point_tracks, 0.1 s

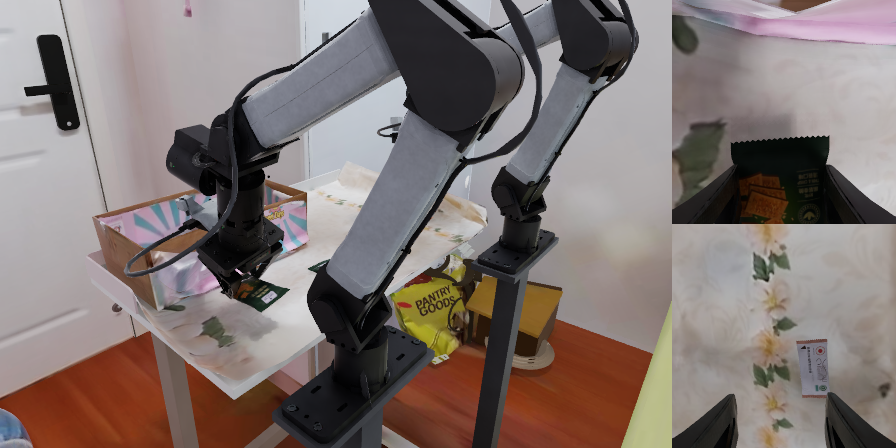R 172 -88 984, -31 86 41, 64 -12 76, 51. L -136 82 675, -13 72 68, 65 -45 61, 47. Camera 401, -1 -92 -40
0: (440.7, 128.4, 0.935)
1: (408.8, 183.0, 0.957)
2: (425.9, 181.2, 1.010)
10: (241.1, 220.0, 0.593)
11: (258.9, 268.7, 0.695)
12: (223.0, 293.2, 0.654)

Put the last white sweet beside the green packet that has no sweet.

0: (439.6, 140.7, 0.937)
1: (414.5, 197.0, 0.974)
2: (431.0, 188.7, 1.024)
10: (253.7, 242.6, 0.606)
11: (259.5, 296.9, 0.696)
12: (224.7, 315.1, 0.654)
